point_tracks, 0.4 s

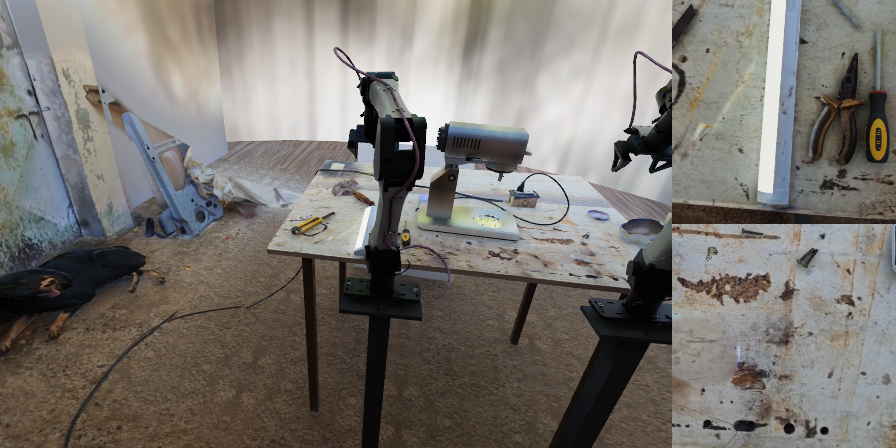R 814 -152 997, 6 57 82, 99 6 -11, 90. L 108 -202 1077, 4 54 84, 99 7 -10, 90. Camera 649, 0 -88 -48
0: (663.8, 134.4, 0.899)
1: (612.4, 167.6, 1.003)
2: (655.8, 169.2, 0.991)
10: (374.6, 124.0, 0.977)
11: (391.4, 156.5, 1.072)
12: (354.2, 154.5, 1.083)

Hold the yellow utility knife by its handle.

10: (360.0, 133.3, 1.004)
11: (375.1, 164.6, 1.096)
12: (347.8, 161.5, 1.113)
